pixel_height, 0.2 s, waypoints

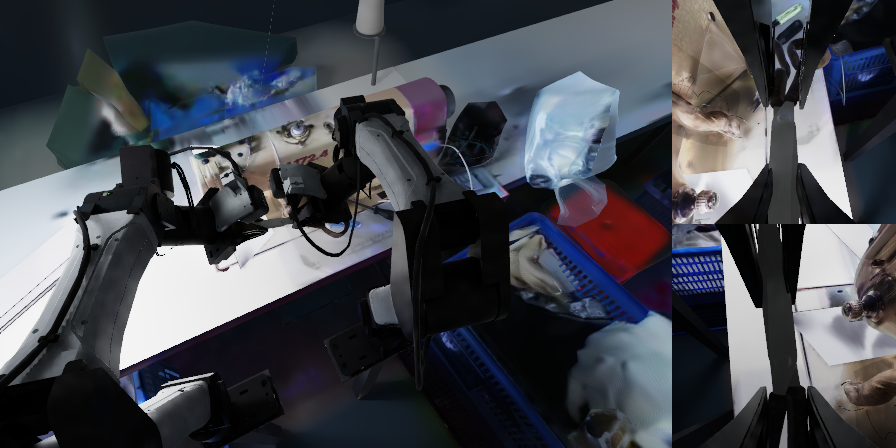R -67 537 348, -67 73 -14, -30 -10 95, 23. L -130 522 320, 66 65 39, 39 15 -91, 15. Camera 703, 0 85 53, 100 0 0

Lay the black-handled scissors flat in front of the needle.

R297218166500500500532 L258227181500500500485
